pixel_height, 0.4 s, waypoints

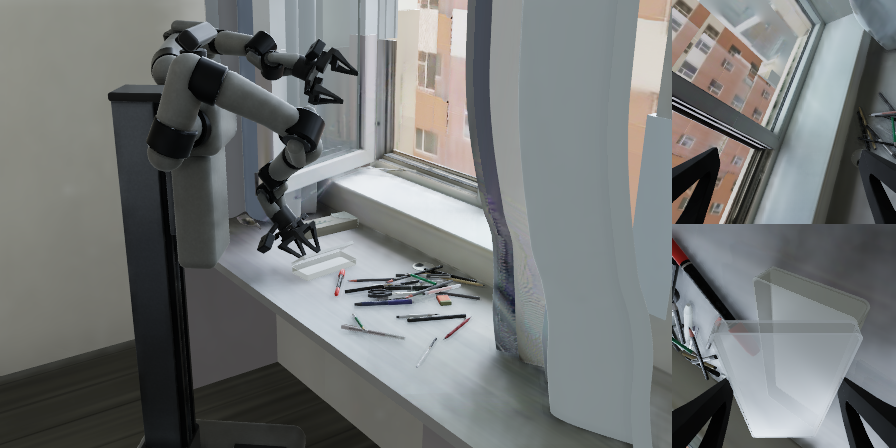R -68 770 1894, 61 77 -19, -52 57 64, 67. L 26 348 1939, 91 34 -23, -40 63 -67, 89. Camera 822, 0 34 94, 100 0 0

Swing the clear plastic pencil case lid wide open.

R307250054477493481495 L346086474500500500499
